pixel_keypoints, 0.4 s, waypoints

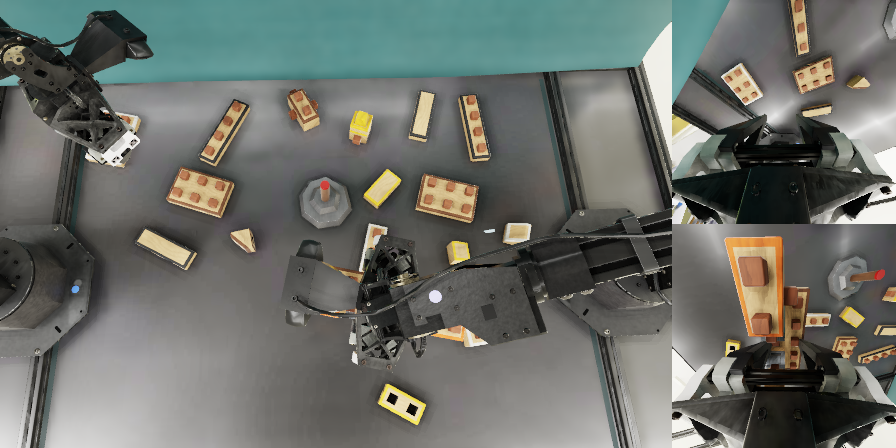R 51 100 591, -9 14 99, 19 -97 15, 45. L -320 -115 616, -1 27 96, 78 60 -17, 50. Camera 704, 1 -29 -96

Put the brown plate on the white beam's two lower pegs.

R562598568538603560542582548 L224308500293401499258356500
